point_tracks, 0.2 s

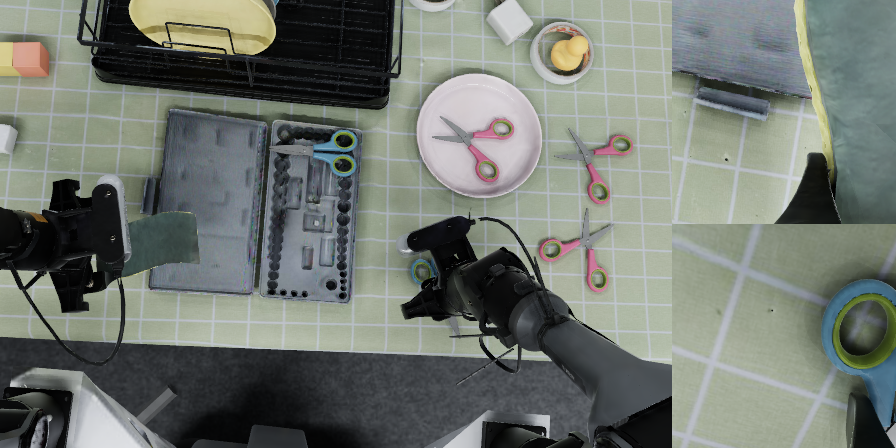R 149 96 863, -9 16 98, 94 -32 13, 26. L -269 31 746, 26 11 96, 13 98 -15, 53. Camera 864, 9 -15 -98
0: (469.4, 288.2, 0.745)
1: (428.4, 299.1, 0.860)
2: (458.9, 287.8, 0.866)
10: (39.5, 240.9, 0.631)
11: (113.3, 280.1, 0.740)
12: (108.8, 220.0, 0.751)

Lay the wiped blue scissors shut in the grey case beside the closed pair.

0: (472.2, 287.2, 0.730)
1: (439.0, 295.1, 0.846)
2: (452.4, 290.1, 0.849)
10: (39.5, 240.8, 0.631)
11: (112.0, 263.4, 0.743)
12: (110.0, 236.2, 0.748)
